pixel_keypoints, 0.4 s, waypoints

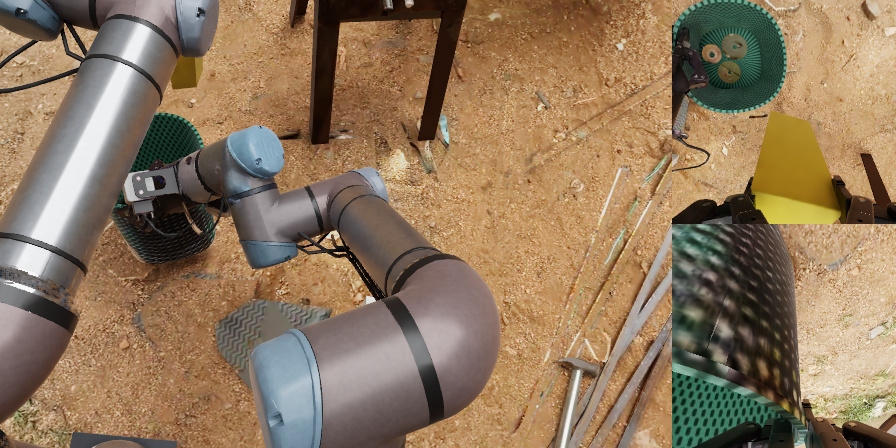R -348 -26 1044, -80 24 55, -7 87 -48, 11. L -229 -289 902, 18 21 96, -19 -95 24, 60. Camera 1307, 8 -27 -96

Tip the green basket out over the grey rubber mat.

R349465485305492486300507488 L301134500340181495343218506
